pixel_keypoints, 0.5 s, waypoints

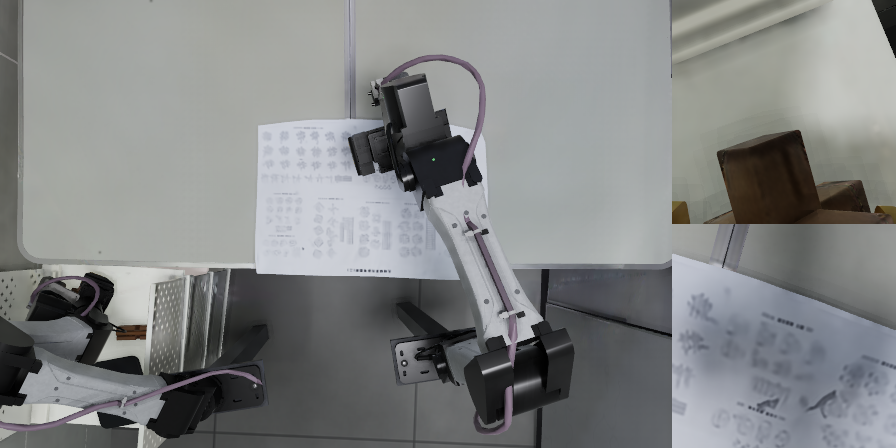R 92 -135 863, -11 -29 95, 96 -30 2, 94. L -530 156 1168, -42 -19 89, 45 -89 2, 61. Camera 990, 0 -4 -100

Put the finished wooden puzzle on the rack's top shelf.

R577390500523388500594355500 L251637501253595500244624500
